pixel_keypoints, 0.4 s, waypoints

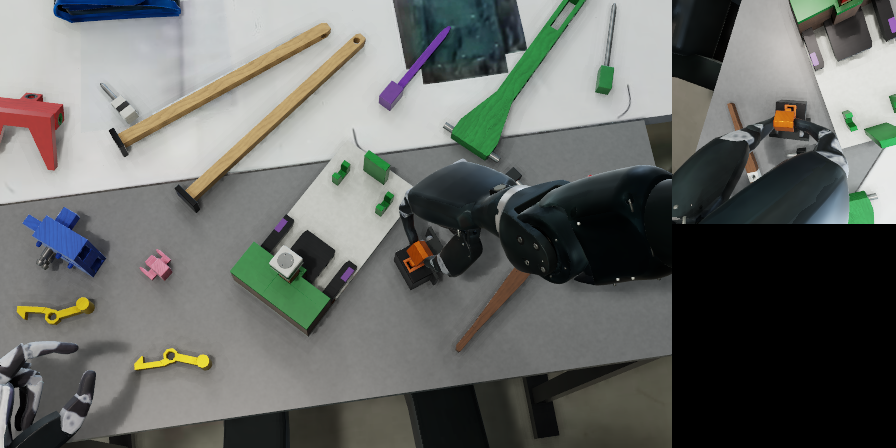R 89 29 970, -14 54 83, -51 -76 41, 20, tips 20 94 172, 21 134 189, 2 93 123, -16 98 125, -34 101 121. L -237 129 858, 83 -52 22, -44 -84 -32, 22, tips 12 93 169, 14 137 180, 20 94 118, 37 92 111, 53 94 119. Camera 1018, 0 -27 -96

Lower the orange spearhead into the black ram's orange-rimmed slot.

R610450510589556514578534505t500500500i500500500r500500500 L136816500234676499260736501t500500500i500499500
